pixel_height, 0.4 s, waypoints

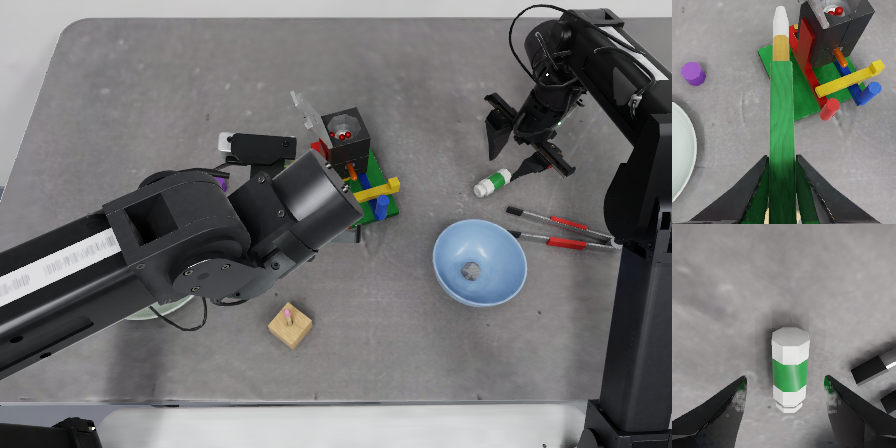R 275 664 452, -16 98 -9, 53 0 -85, 45. L -58 476 254, 5 79 61, 100 -1 -6, 14. Camera 713, 0 89 46, 100 0 0

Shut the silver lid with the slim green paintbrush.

R514152098511488502501 L274214242503496501486
